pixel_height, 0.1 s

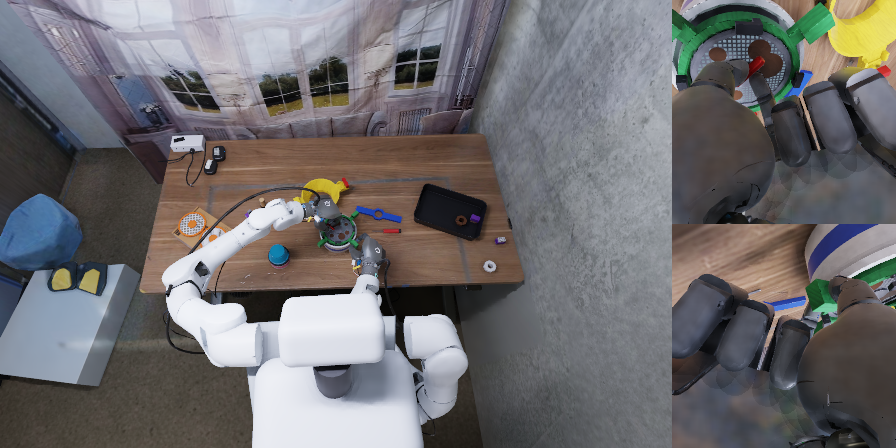R 58 1245 558, -40 82 42, -71 1 -70, 13, tips -45 -155 228, -45 -176 229, -17 -148 130, 6 -146 128, 25 -145 122. L -27 1221 616, -10 99 9, 63 -1 77, 4, tips -71 158 214, -74 170 215, -37 148 124, -17 150 123, 3 155 118. Camera 1335, -1 89 46, 100 1 0

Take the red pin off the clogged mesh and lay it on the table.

R354244090500500500487t500500500i500500500r500500500 L331227117500500500496t500500500m500500500r500500500
